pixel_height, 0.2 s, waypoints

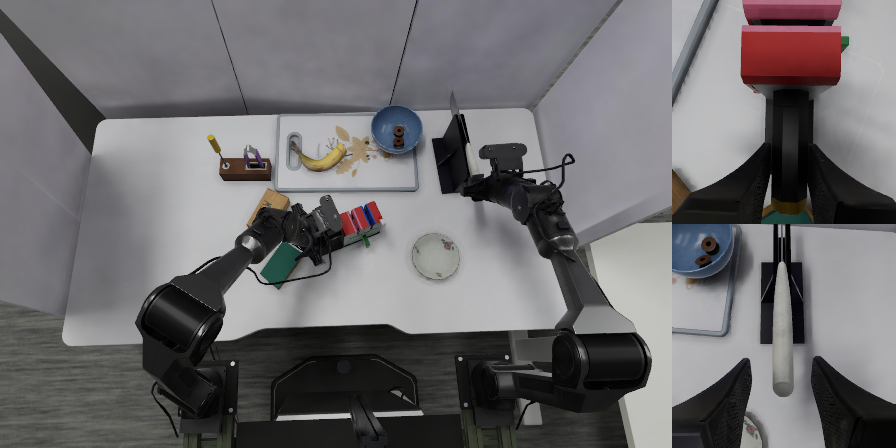R 320 819 354, -5 84 54, 99 -1 11, 43. L -34 927 256, 32 94 14, 38 1 -92, 25. Camera 998, 0 95 30, 100 0 0

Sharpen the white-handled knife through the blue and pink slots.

R483181171500501500501 L320239071499500500475
